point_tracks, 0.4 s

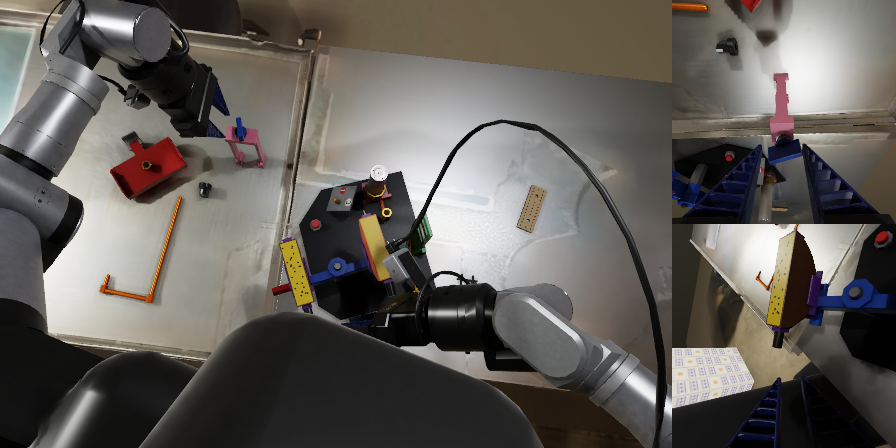R 23 155 792, -80 9 60, 57 -21 79, 22. L -205 -180 906, 23 25 94, 13 -96 23, 43. Camera 973, 0 -25 -97
0: (418.7, 325.0, 0.720)
1: (342.9, 327.6, 0.775)
2: (357.5, 317.8, 0.808)
10: (188.4, 90.4, 0.793)
11: (225.3, 108.0, 0.913)
12: (218.9, 140.1, 0.899)

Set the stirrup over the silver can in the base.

0: (418.7, 325.0, 0.720)
1: (343.0, 327.6, 0.775)
2: (357.4, 317.8, 0.808)
10: (189.6, 92.4, 0.798)
11: (226.1, 109.6, 0.919)
12: (219.8, 141.8, 0.904)
